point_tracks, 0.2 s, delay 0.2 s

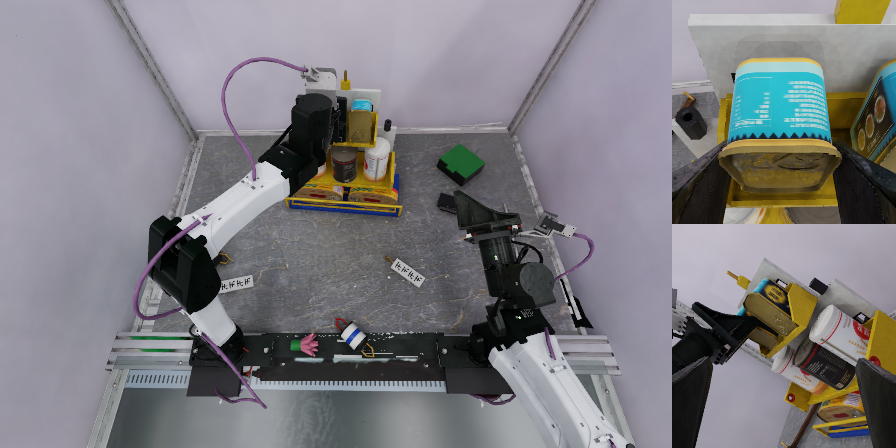R 265 -49 654, -12 -97 20, 49 12 86, 83. L -20 -251 755, 13 -75 64, 99 9 -10, 53. Camera 857, -3 -49 -87
0: (477.5, 258.3, 0.630)
1: (461.6, 195.2, 0.610)
2: (468.5, 204.5, 0.698)
10: (319.0, 148.4, 0.678)
11: (342.8, 118.8, 0.751)
12: (312.2, 117.1, 0.759)

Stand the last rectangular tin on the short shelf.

0: (477.5, 258.2, 0.630)
1: (461.5, 195.1, 0.609)
2: (468.6, 204.5, 0.699)
10: (319.3, 151.7, 0.686)
11: (334.4, 123.0, 0.765)
12: (321.0, 121.8, 0.767)
